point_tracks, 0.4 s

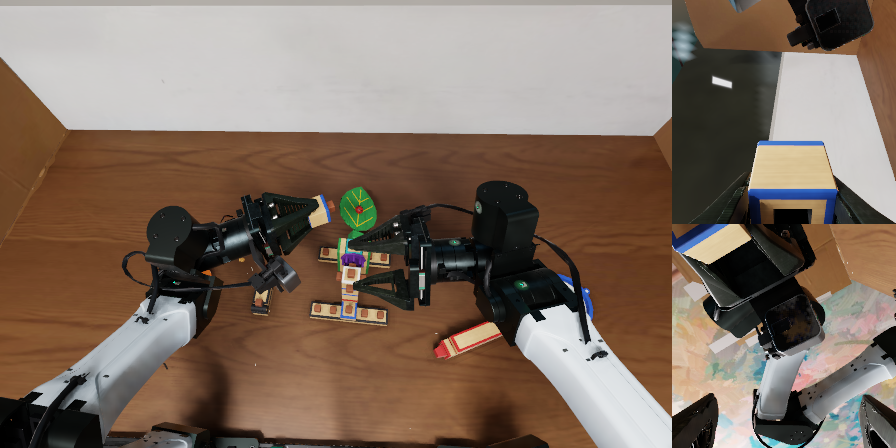R 32 56 489, -99 7 9, 11 86 50, 66. L -35 -17 542, 94 -33 9, 9 51 86, 31. Camera 754, -2 -49 -87
0: (451.5, 260.0, 0.477)
1: (357.3, 239.0, 0.467)
2: (362.3, 290.3, 0.510)
10: (234.2, 239.7, 0.531)
11: (314.7, 221.6, 0.564)
12: (309.5, 203.1, 0.520)

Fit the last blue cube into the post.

0: (442.8, 209.3, 0.483)
1: (347.9, 193.1, 0.483)
2: (358.7, 249.4, 0.519)
10: (235.3, 217.4, 0.546)
11: (311.6, 192.8, 0.561)
12: (310.8, 190.4, 0.541)
